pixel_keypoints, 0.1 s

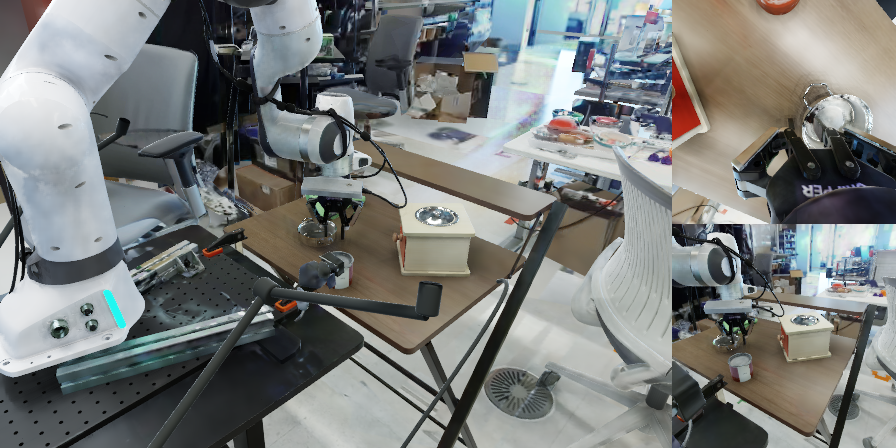R -3 23 1181, 0 88 48, -99 -7 13, 37. Camera 600, 0 -88 -47

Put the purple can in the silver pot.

R499437490518505488479502492
